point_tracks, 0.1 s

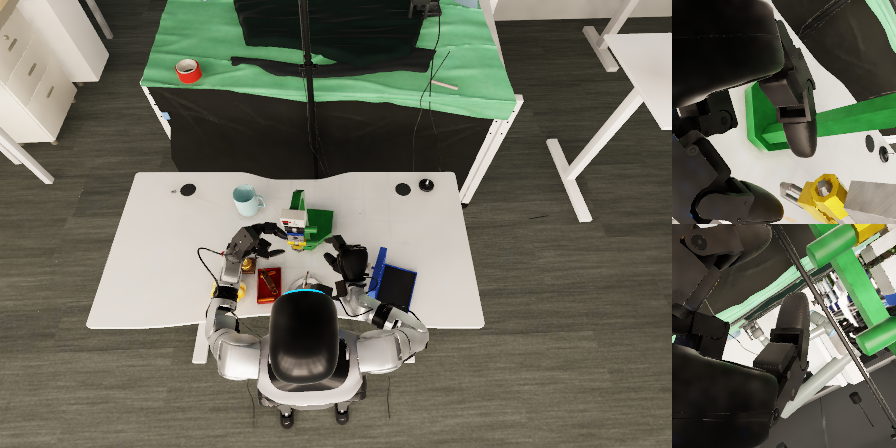R -22 65 1068, -56 -42 72, 1 -87 -49, 36, tips 2 59 132, 0 105 127, -44 44 62. L -151 57 1097, 92 28 29, -11 87 -49, 34, tips 16 -59 131, 15 -99 133, -33 -36 59. Camera 1157, 0 -50 -86
0: (353.3, 268.7, 0.982)
1: (327.9, 255.5, 1.082)
2: (328.0, 238.5, 1.054)
3: (0.002, 0.059, 0.132)
4: (0.000, 0.105, 0.127)
5: (-0.044, 0.044, 0.062)
10: (241.8, 232.8, 1.063)
11: (281.5, 252.5, 1.084)
12: (284.8, 235.7, 1.110)
13: (0.016, -0.059, 0.131)
14: (0.015, -0.099, 0.133)
15: (-0.033, -0.036, 0.059)

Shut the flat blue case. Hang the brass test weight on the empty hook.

0: (373.0, 264.4, 0.994)
1: (339.2, 258.3, 1.082)
2: (339.5, 238.6, 1.055)
10: (238.9, 230.0, 1.056)
11: (275.4, 254.5, 1.094)
12: (280.2, 235.5, 1.121)
13: (0.016, -0.060, 0.131)
14: (0.015, -0.098, 0.133)
